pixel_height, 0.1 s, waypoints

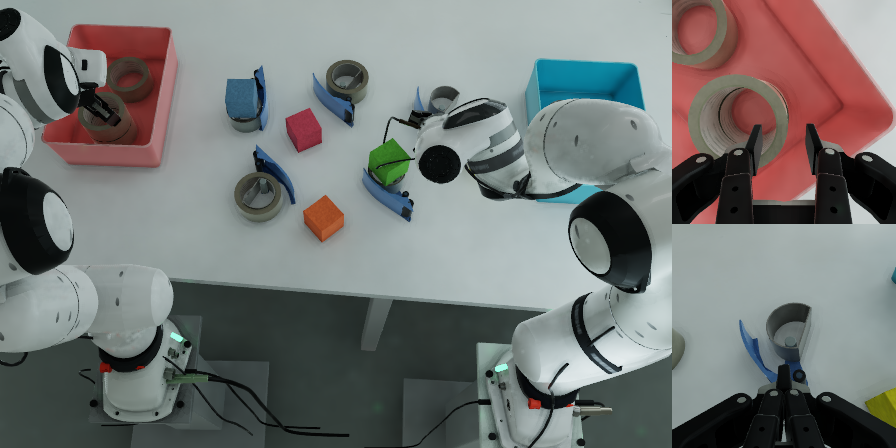R 236 1102 737, 14 67 73, 94 13 -30, 0. L -467 1066 713, 14 97 17, 75 1 -66, 40. Camera 1195, 1 92 40, 100 -1 0

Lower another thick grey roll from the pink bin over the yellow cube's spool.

R437121080500500500499 L111118116500500499499
